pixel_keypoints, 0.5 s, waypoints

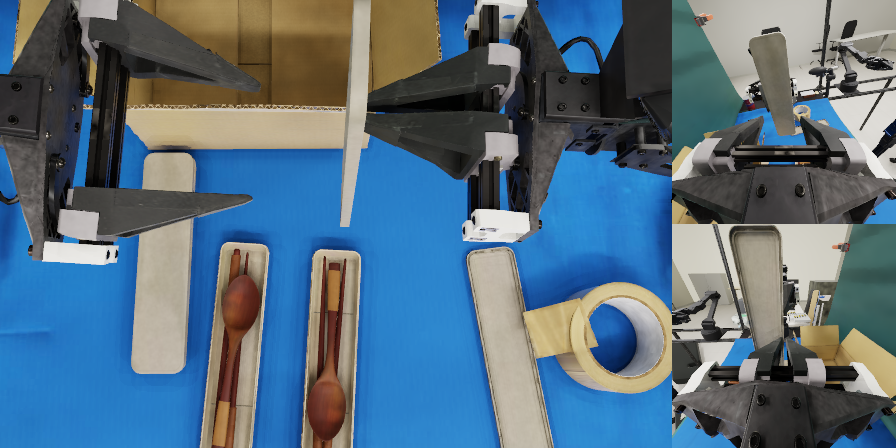R 23 -69 385, -100 -5 0, 5 -98 21, 2. L -57 -48 352, 98 9 17, -8 100 -6, 60. Camera 681, 2 -21 -98

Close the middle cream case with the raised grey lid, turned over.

R725349499534353500535314498 L230353547437477473447265509
